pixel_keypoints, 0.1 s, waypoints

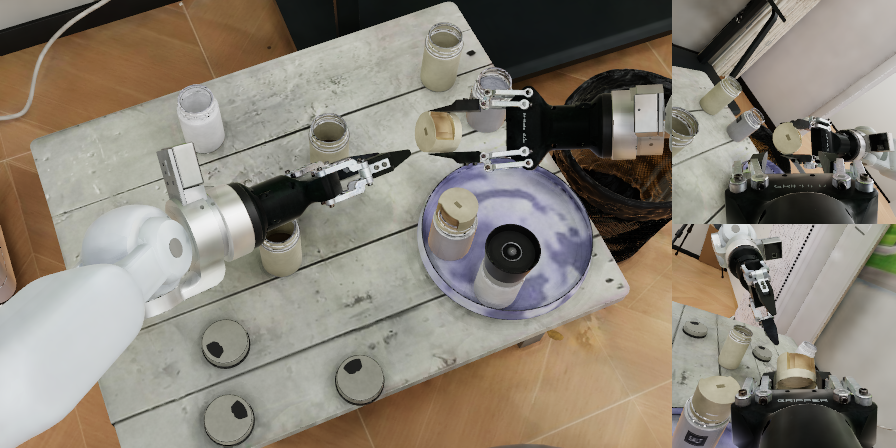R 117 -105 952, -96 1 29, -1 -100 -2, 46. L 57 -76 912, 82 -37 43, 47 2 -88, 62. Camera 1265, 0 -46 -89

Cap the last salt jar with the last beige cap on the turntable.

R708356498602377497601350498 L460455500572395498531401502
